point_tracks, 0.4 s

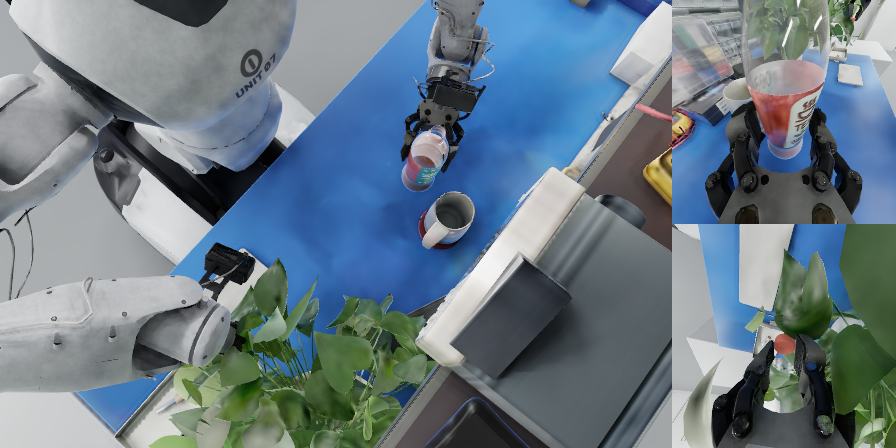R -181 176 854, 0 24 97, 93 36 -9, 26. L 163 -114 993, -28 95 -14, -96 -27 6, 65. Camera 1050, 0 -23 -97
0: (204.2, 331.0, 0.738)
1: (208.6, 329.2, 0.856)
2: (235.3, 340.3, 0.852)
10: (440.6, 102.2, 1.010)
11: (402.0, 155.9, 0.996)
12: (446.8, 168.1, 0.991)

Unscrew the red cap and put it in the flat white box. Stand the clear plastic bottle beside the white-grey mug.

0: (183.2, 358.6, 0.751)
1: (197.9, 355.2, 0.869)
2: (208.9, 360.6, 0.867)
10: (460.7, 98.5, 1.011)
11: (432.9, 155.0, 0.995)
12: (456.9, 161.4, 0.992)
